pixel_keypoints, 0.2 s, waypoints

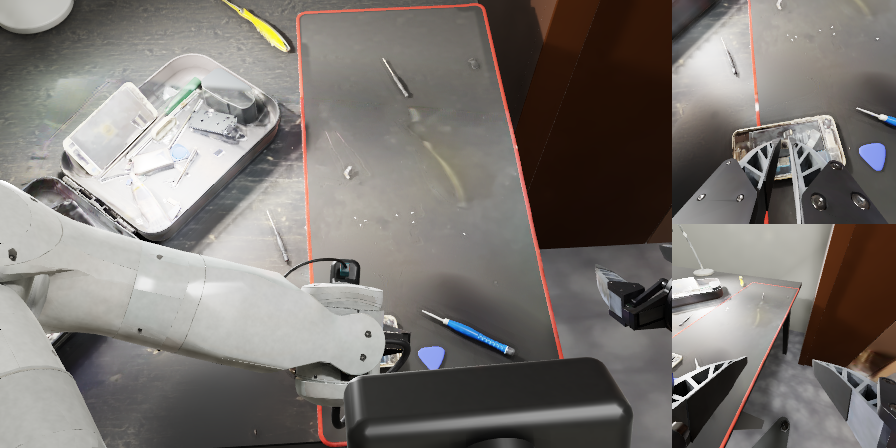R 339 49 882, -29 -35 89, 94 -29 19, 80. L 8 136 947, 4 11 99, 100 6 -5, 9. Camera 910, 0 -52 -86

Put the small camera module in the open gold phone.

R867637500762584500834546500 L502676505516671504496668504
